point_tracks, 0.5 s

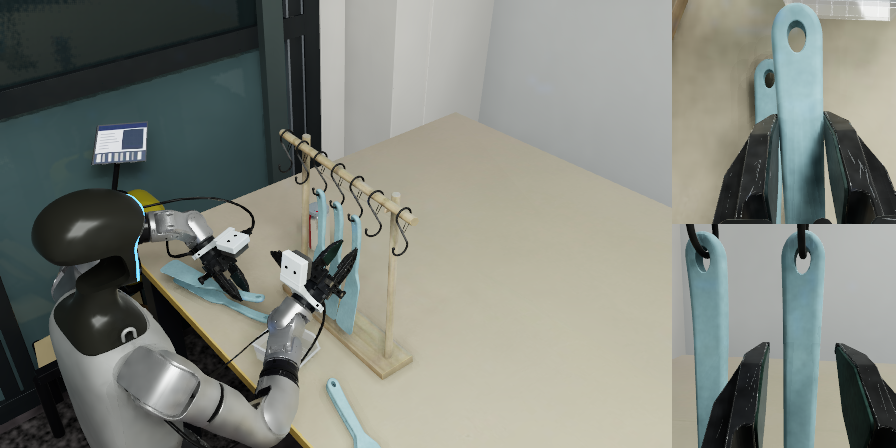R 18 45 1187, 60 -75 26, 73 39 -56, 31. L -190 140 1343, 59 80 12, -51 49 -71, 20. Camera 957, 0 -82 -57
0: (304.5, 301.6, 1.156)
1: (335.4, 243.2, 1.202)
2: (356.5, 255.0, 1.173)
10: (205.7, 246.2, 1.328)
11: (235.9, 298.9, 1.329)
12: (248.0, 287.7, 1.358)

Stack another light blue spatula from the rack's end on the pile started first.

0: (311.2, 295.3, 1.165)
1: (341.3, 237.0, 1.209)
2: (363.1, 249.1, 1.179)
10: (206.5, 254.3, 1.337)
11: (236.7, 305.5, 1.344)
12: (243.1, 300.2, 1.358)
